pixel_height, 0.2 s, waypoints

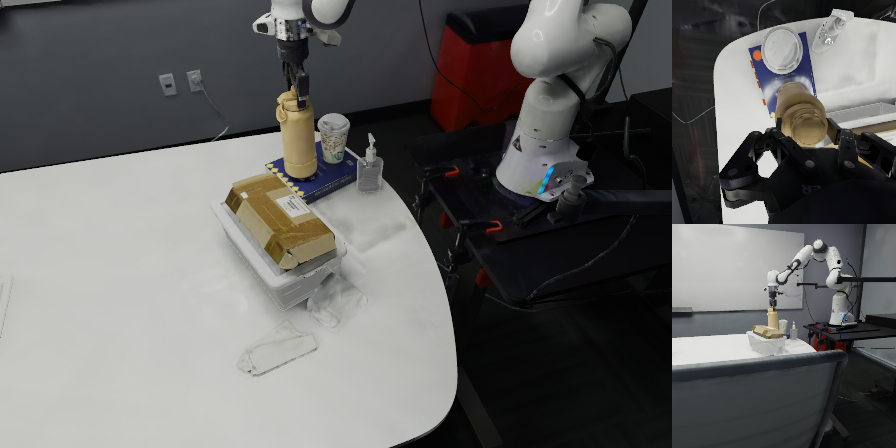R -100 648 1110, 2 100 -1, 38 -1 -92, 68. Camera 935, 0 70 71, 100 0 0

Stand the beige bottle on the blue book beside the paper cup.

R295105267500496502459
